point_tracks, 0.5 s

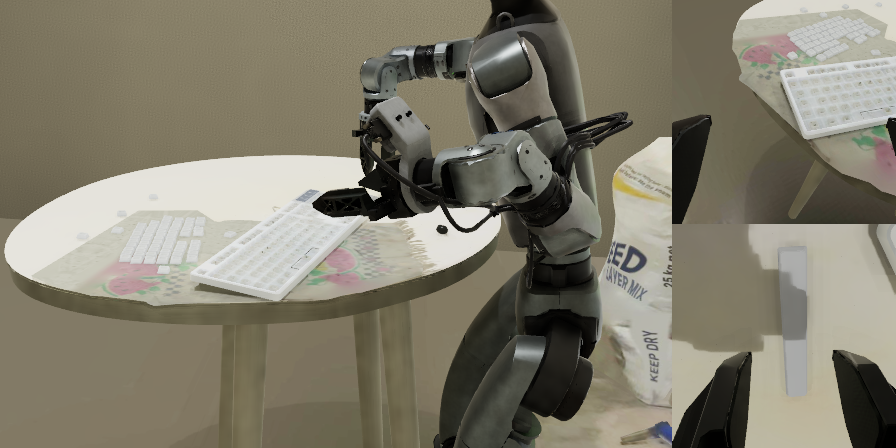R 74 -96 1546, -1 96 29, -81 17 -56, 37. L 11 -34 945, -76 7 64, 60 -30 74, 82. Camera 423, 0 -95 -30
0: (378.1, 104.9, 1.511)
1: (388.9, 169.0, 1.562)
2: (364.3, 173.1, 1.530)
10: (436.8, 181.7, 0.868)
11: (371.7, 180.8, 0.983)
12: (317.5, 206.3, 0.907)

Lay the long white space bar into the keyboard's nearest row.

0: (376.7, 108.0, 1.510)
1: (386.8, 171.2, 1.565)
2: (363.8, 176.1, 1.532)
10: (436.8, 181.6, 0.868)
11: (371.8, 180.9, 0.983)
12: (317.5, 206.3, 0.907)
